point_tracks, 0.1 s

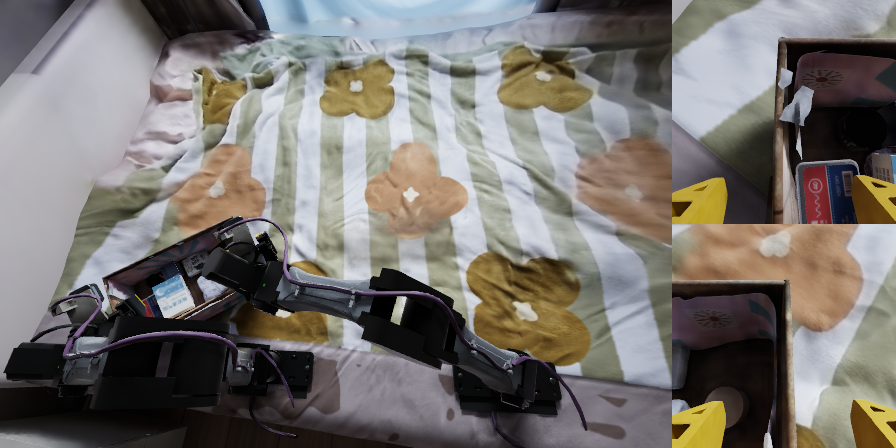R -212 49 740, -38 -39 84, 87 -46 18, 60. L -483 188 694, -34 -32 88, 87 -47 17, 59. Camera 792, -11 -42 -90
0: (253.8, 271.3, 0.640)
1: (229.7, 252.9, 0.733)
2: (261.1, 236.8, 0.747)
10: (99.1, 345.5, 0.588)
11: (134.0, 300.4, 0.701)
12: (98.6, 319.0, 0.688)

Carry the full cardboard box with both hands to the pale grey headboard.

0: (258.2, 275.9, 0.663)
1: (234.9, 257.9, 0.758)
2: (265.1, 242.0, 0.771)
10: (102.9, 346.5, 0.603)
11: (136.3, 302.1, 0.716)
12: (101.2, 320.6, 0.702)
